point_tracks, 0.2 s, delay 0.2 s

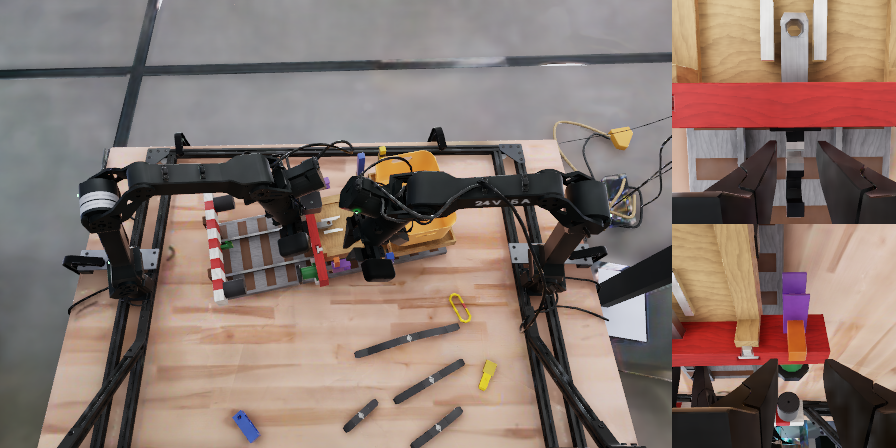R 25 56 916, -50 47 73, 21 88 -43, 23. L -83 7 1004, 25 37 89, 21 88 -43, 20. Camera 1017, -1 -43 -90
0: (381.8, 223.6, 0.829)
1: (345.9, 242.1, 0.925)
2: (350.6, 261.3, 0.907)
10: (279.3, 205.0, 0.896)
11: (300.2, 235.2, 0.995)
12: (297.1, 219.2, 1.012)

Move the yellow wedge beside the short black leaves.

0: (382.0, 223.7, 0.829)
1: (346.0, 241.9, 0.925)
2: (350.7, 261.3, 0.907)
10: (274.6, 199.5, 0.873)
11: (296.4, 231.1, 0.972)
12: (293.2, 214.7, 0.989)
